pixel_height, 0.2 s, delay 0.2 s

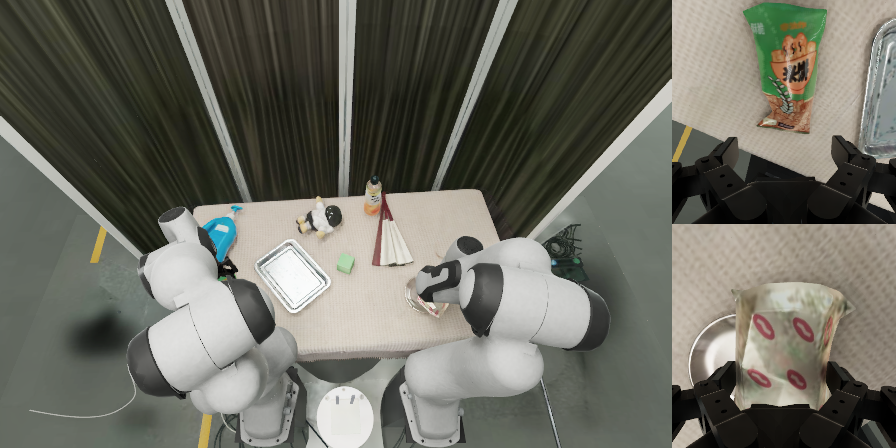R 351 1164 458, 0 100 0, 76 0 -64, 80. L -374 1066 430, 15 96 -22, 82 0 57, 85. Camera 1224, -1 85 53, 100 1 0

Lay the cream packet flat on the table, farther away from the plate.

R458291063500493500499 L221289158500500500501
